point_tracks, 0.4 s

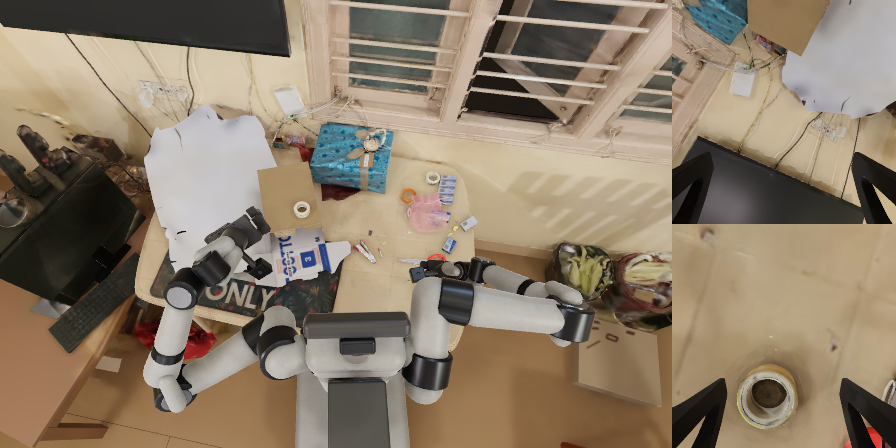R 281 200 1242, -42 49 77, -15 -87 47, 73. L -219 -2 911, -1 -39 92, -83 51 20, 89. Camera 1267, -2 -47 -88
0: (446.8, 271.6, 1.150)
1: (426.9, 299.9, 1.221)
2: (419.5, 272.7, 1.264)
10: (231.5, 245.5, 0.801)
11: (225.7, 235.1, 0.923)
12: (261.9, 211.3, 0.900)

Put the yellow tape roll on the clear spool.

0: (449.3, 275.4, 1.157)
1: (429.4, 303.4, 1.228)
2: (421.8, 276.0, 1.271)
